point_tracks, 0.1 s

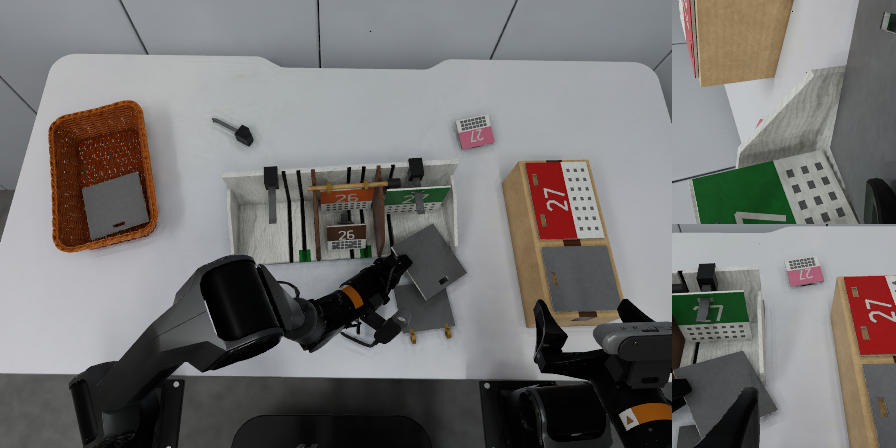R 307 108 590, -2 -64 77, 100 0 2, 100. L 119 74 854, 73 -39 56, -30 55 78, 14. Camera 877, 1 -37 -93
0: (633.1, 400.8, 0.497)
1: (536.6, 311.6, 0.589)
2: (632.4, 311.1, 0.591)
10: (354.6, 296.9, 0.787)
11: (398.7, 269.6, 0.867)
12: (406.4, 260.6, 0.841)

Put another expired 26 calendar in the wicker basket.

0: (632.9, 400.9, 0.497)
1: (536.6, 311.5, 0.589)
2: (632.4, 311.1, 0.591)
10: (358.0, 294.5, 0.789)
11: (401.5, 267.6, 0.869)
12: (409.3, 258.6, 0.843)
